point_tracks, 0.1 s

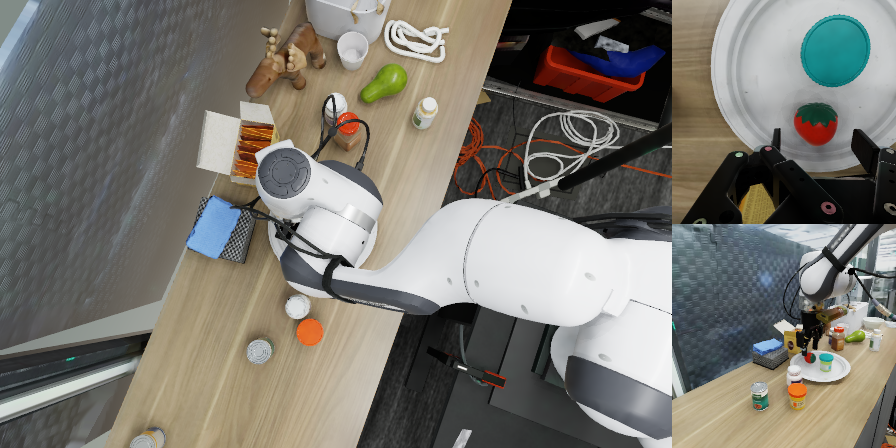R -69 -25 1002, -1 12 99, -38 92 -12, 70. Camera 1040, -1 -13 -99
0: (296.1, 200.7, 0.883)
1: (309.3, 190.0, 1.007)
2: (291.5, 232.3, 0.996)

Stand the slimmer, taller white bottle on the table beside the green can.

0: (309.7, 189.8, 0.841)
1: (323.4, 181.0, 0.965)
2: (304.0, 224.1, 0.954)
